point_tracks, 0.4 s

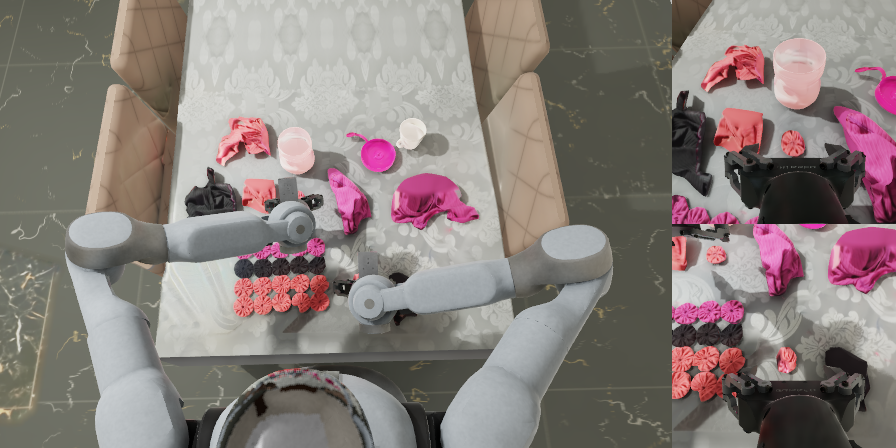R 66 147 1201, 0 1 100, 100 -3 0, 100. L -109 -70 1283, -5 -25 97, 99 -11 3, 101. Camera 1236, -1 -34 -94
0: (365.6, 289.3, 1.081)
1: (338.3, 284.0, 1.201)
2: (386.9, 282.8, 1.201)
10: (293.5, 207.3, 1.167)
11: (317.7, 195.2, 1.285)
12: (272.0, 200.0, 1.282)

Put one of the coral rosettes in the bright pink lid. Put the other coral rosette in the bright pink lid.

0: (363.8, 288.6, 1.090)
1: (336.9, 283.3, 1.210)
2: (385.5, 281.9, 1.210)
10: (295.0, 209.5, 1.175)
11: (319.0, 196.7, 1.293)
12: (273.5, 201.5, 1.289)
